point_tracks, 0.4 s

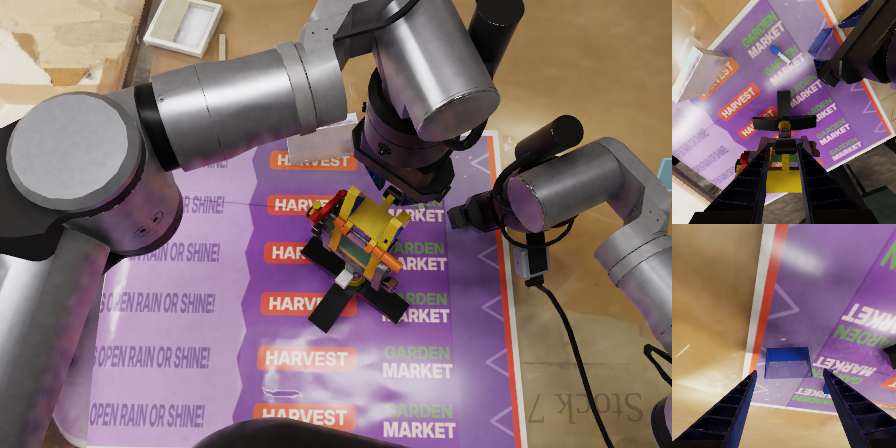R 229 -16 873, -7 16 98, -95 28 -11, 77. L 72 -41 691, 3 30 95, 79 57 -21, 33. Camera 862, 0 -34 -94
0: (508.3, 198.1, 0.755)
1: (508.2, 205.6, 0.878)
2: (451.5, 222.3, 0.867)
10: (401.1, 150.9, 0.577)
11: (411.1, 203.5, 0.686)
12: (376.5, 179.6, 0.697)

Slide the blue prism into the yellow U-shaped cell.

0: (505.6, 198.9, 0.765)
1: (504.8, 205.6, 0.889)
2: (449.2, 223.1, 0.877)
10: (401.2, 150.9, 0.577)
11: (411.5, 203.6, 0.685)
12: (376.4, 179.5, 0.697)
